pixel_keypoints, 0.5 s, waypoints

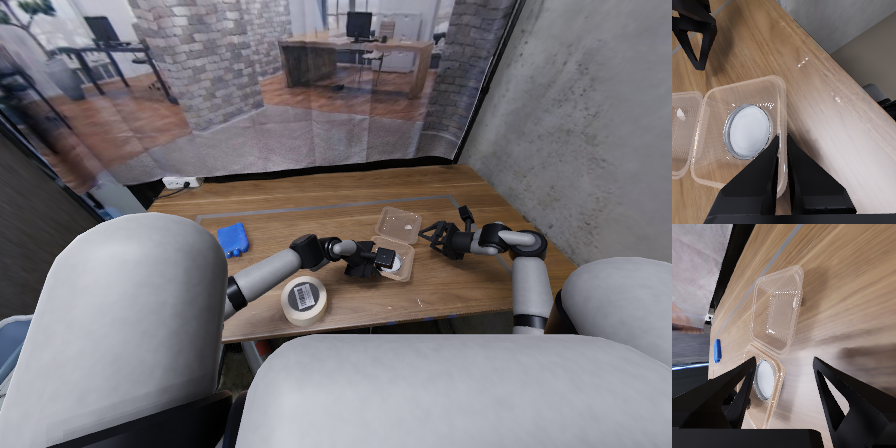R 286 48 663, -54 0 84, 71 54 46, 70. L 120 138 614, 68 55 49, -37 83 -42, 8. Base. Camera 574, 0 -70 -71

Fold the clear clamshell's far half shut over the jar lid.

R625525557582497544591530546 L514542501539576505541568499 B500500500
